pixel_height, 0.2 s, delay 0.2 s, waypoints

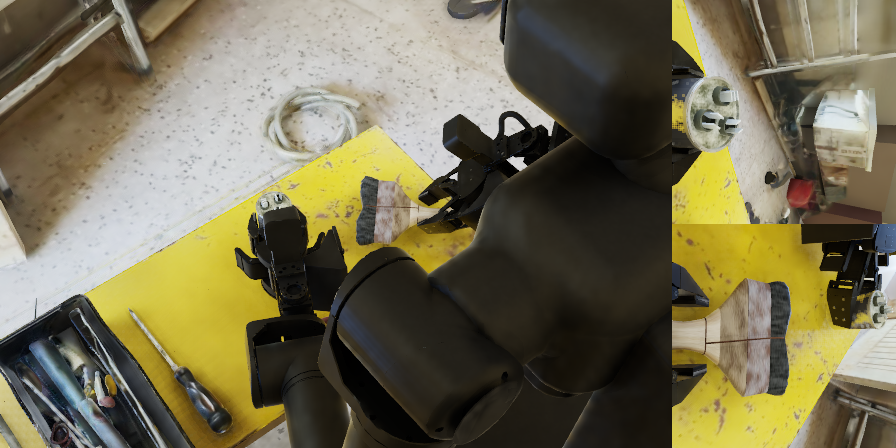R 138 1124 799, -71 70 6, 9 1 100, 45. L -96 1117 782, -21 27 94, 98 0 21, 51. Camera 1168, 0 82 57, 100 0 0

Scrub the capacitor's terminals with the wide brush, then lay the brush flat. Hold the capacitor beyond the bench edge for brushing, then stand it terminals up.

R430192096501500500455 L273206083500500500458
